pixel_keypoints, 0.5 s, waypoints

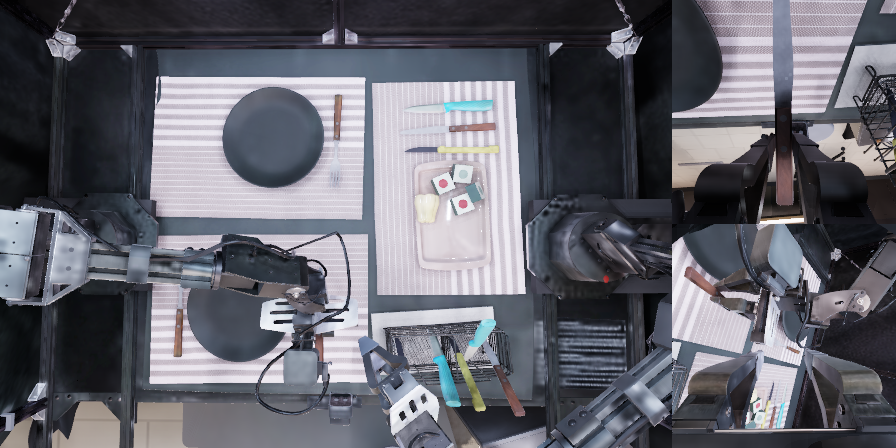R 44 173 554, -52 -53 67, -26 -65 -72, 38. L -29 189 721, 9 57 81, 100 -4 -8, 13. Camera 863, -1 -6 -100

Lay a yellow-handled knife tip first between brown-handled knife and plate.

R620816465586757510551734552 L483626532492659536481660532
